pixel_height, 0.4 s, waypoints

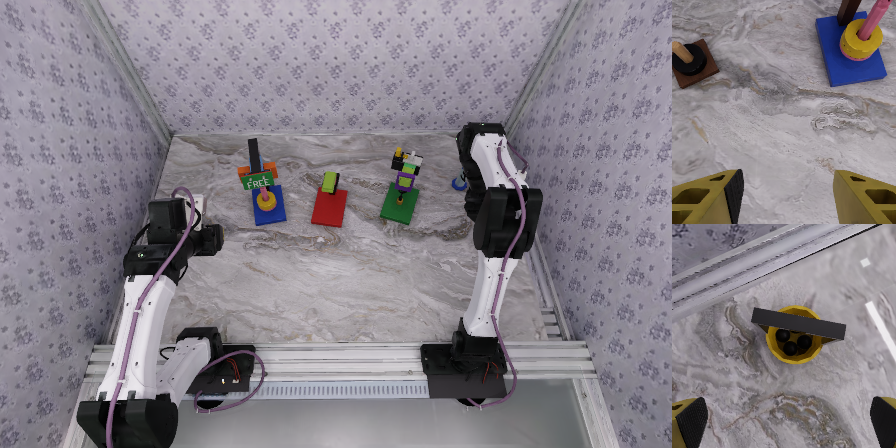R 406 835 539, 48 85 -20, -41 1 -91, 85. L -314 758 417, -2 77 64, 100 0 3, 47. Camera 957, -1 86 50, 100 1 0

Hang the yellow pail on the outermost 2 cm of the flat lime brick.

R496210131497499494501 L204234199
